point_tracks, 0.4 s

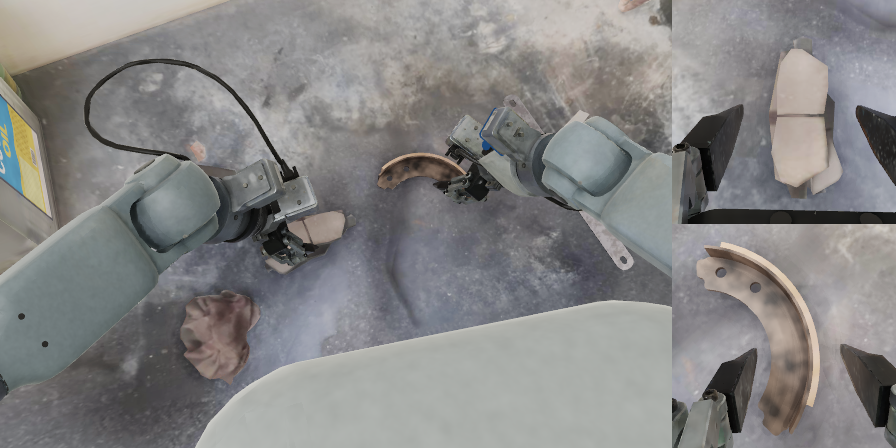R 159 -78 1245, -41 -3 91, 53 -82 21, 57. L -41 -1 1172, 43 6 90, 35 91 -23, 72. Camera 1212, 0 -25 -97
0: (496.5, 166.9, 1.136)
1: (434.3, 191.1, 1.237)
2: (461.8, 147.3, 1.253)
10: (259.1, 216.8, 1.064)
11: (317.0, 254.4, 1.162)
12: (293.2, 192.1, 1.183)

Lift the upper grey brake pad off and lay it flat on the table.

0: (516.2, 154.7, 1.088)
1: (449.3, 181.0, 1.189)
2: (478.1, 135.4, 1.206)
10: (259.1, 223.8, 1.091)
11: (314.6, 259.6, 1.190)
12: (290.7, 199.0, 1.211)
